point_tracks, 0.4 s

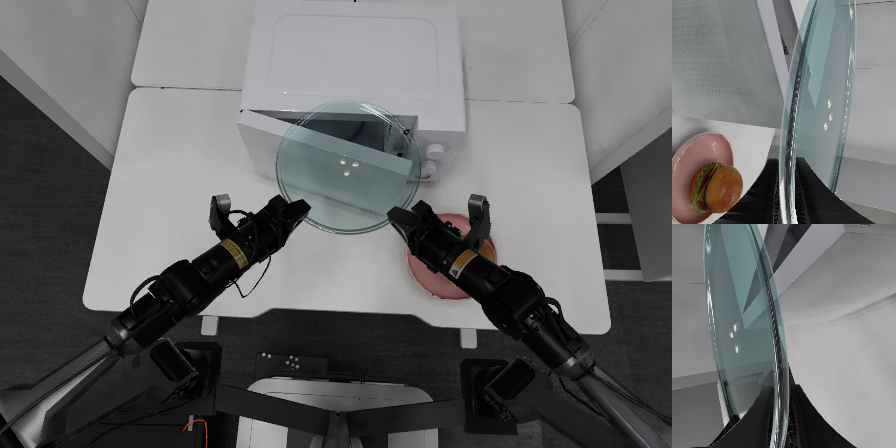R 99 -12 708, -60 -50 62, 29 59 76, 8. L -59 -23 716, 66 -49 57, 30 -53 -79, 8. Camera 1000, -1 -31 -95
0: (454.3, 257.6, 0.633)
1: (395.7, 211.6, 0.697)
2: (398.8, 221.8, 0.718)
10: (243.2, 247.9, 0.647)
11: (302.3, 205.1, 0.705)
12: (298.2, 214.5, 0.727)

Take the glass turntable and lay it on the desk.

0: (454.2, 257.4, 0.633)
1: (394.2, 206.5, 0.687)
2: (399.8, 225.4, 0.726)
10: (243.2, 247.9, 0.647)
11: (301.7, 206.6, 0.708)
12: (298.8, 213.4, 0.724)
